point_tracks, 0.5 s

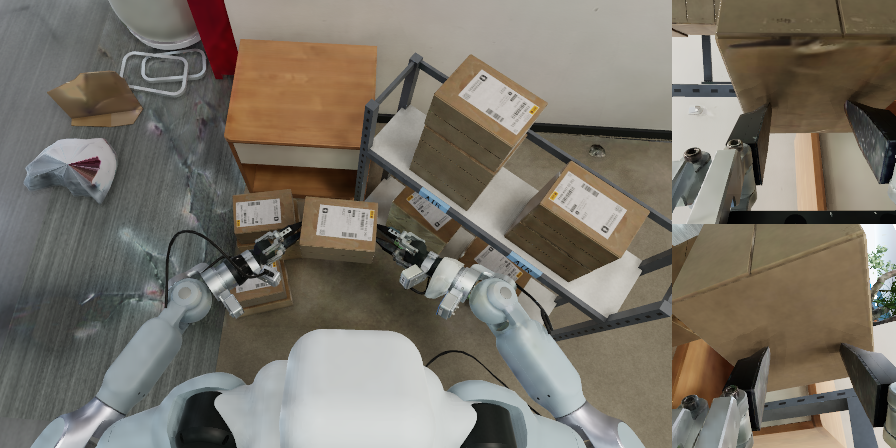R 101 23 1081, -80 -49 34, 4 -62 -79, 47. L -86 13 1085, 80 -53 27, -2 42 91, 47. Camera 1519, 1 -34 -94
0: (422.7, 260.0, 1.040)
1: (377.2, 241.9, 1.108)
2: (380.4, 224.9, 1.055)
10: (256.7, 257.2, 1.053)
11: (300.4, 235.0, 1.115)
12: (299.0, 223.4, 1.055)

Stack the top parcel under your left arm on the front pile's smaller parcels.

0: (461.0, 256.4, 0.950)
1: (409.2, 235.5, 1.016)
2: (415.3, 216.8, 0.962)
10: (283.8, 238.1, 0.972)
11: (333.8, 221.4, 1.027)
12: (334.4, 208.6, 0.966)
